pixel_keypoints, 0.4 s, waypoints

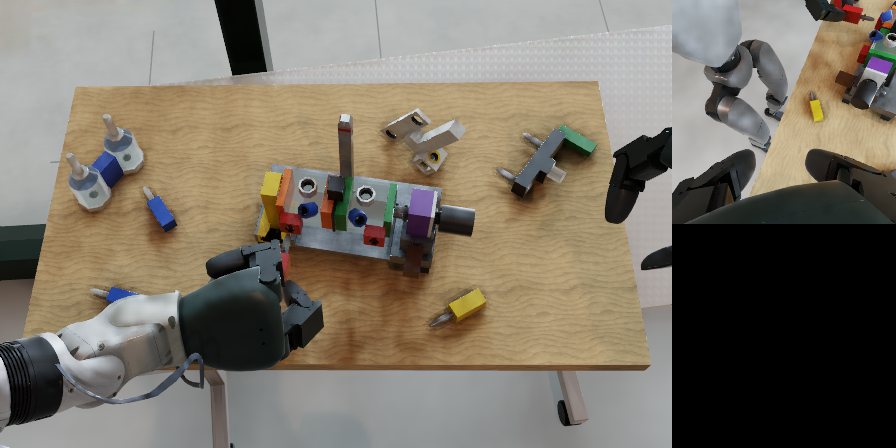R 242 9 613, -57 64 52, -35 -76 55, 39, tips -27 53 125, -25 99 122, -53 37 50. L -56 57 702, 22 -30 93, 96 24 -15, 13, tips 16 71 117, 19 91 115, 49 35 46. Camera 803, -3 -46 -89

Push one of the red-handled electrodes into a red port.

R890362500817563497772472503t500501500i500499500m500500500 L398675500452593501432586498i500500500
